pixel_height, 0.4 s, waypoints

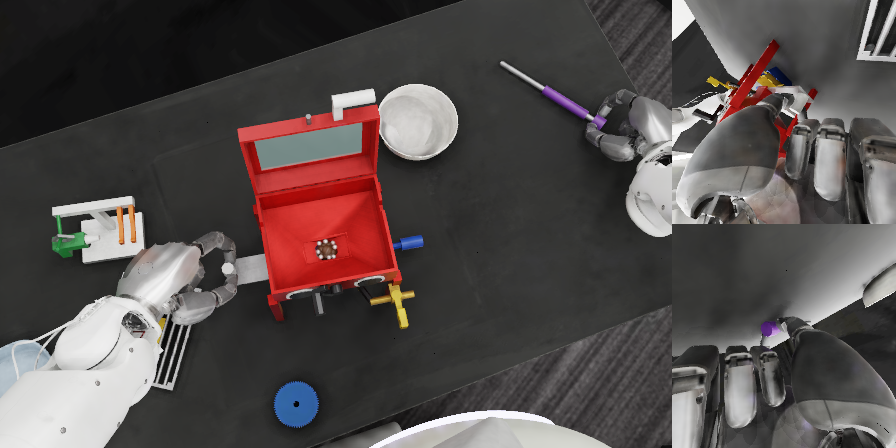R 415 951 484, -37 83 41, -69 5 -73, 18, tips -49 -82 195, -44 -105 195, -24 -75 100, -4 -78 94, 14 -85 84. L -142 889 223, 60 78 18, -25 -3 97, 13, tips -42 86 193, -43 108 194, -22 76 100, -2 78 94, 15 87 84. Camera 964, 0 95 31, 100 0 0

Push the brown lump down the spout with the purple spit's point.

R600116033499499499482t500500500l500500500 L233269075500500500498t500500500
